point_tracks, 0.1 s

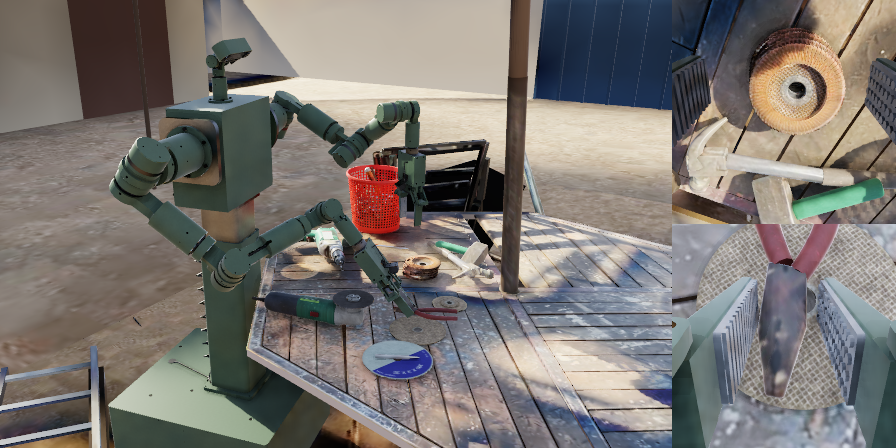R 196 228 1703, 60 78 17, -18 34 -92, 30. L 231 -13 1953, 2 94 35, -44 -31 84, 74. Camera 861, 0 -94 -34
0: (382.1, 274.0, 1.683)
1: (408.9, 303.6, 1.726)
2: (407.5, 312.1, 1.680)
10: (411.1, 182.9, 1.911)
11: (402.1, 215.4, 1.992)
12: (418.5, 224.5, 1.913)

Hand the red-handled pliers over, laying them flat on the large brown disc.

0: (381.4, 280.6, 1.689)
1: (407.7, 312.5, 1.718)
2: (407.1, 316.0, 1.700)
10: (411.2, 182.9, 1.910)
11: (402.0, 215.2, 1.993)
12: (418.7, 224.5, 1.913)
